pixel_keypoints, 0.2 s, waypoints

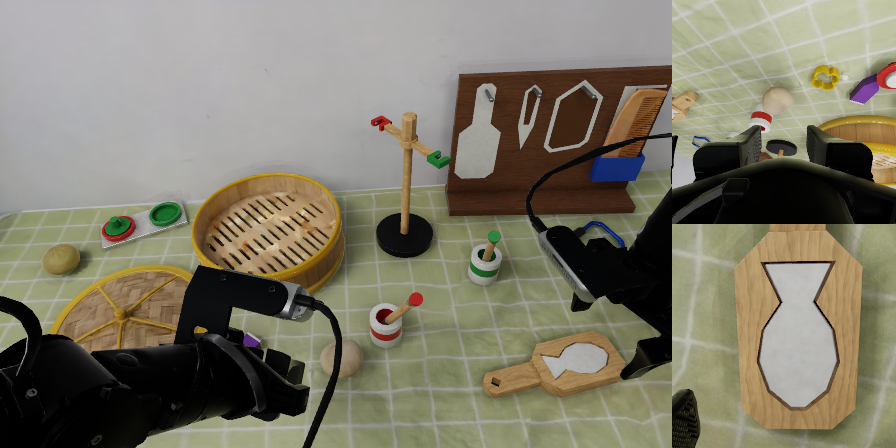R 299 123 531, -7 75 66, -24 -66 71, 84. L -60 137 460, 42 17 89, -88 -13 45, 41. Camera 539, -7 -71 -70

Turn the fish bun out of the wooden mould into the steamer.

R816574525794743523734623524 L351735500415701498463724502
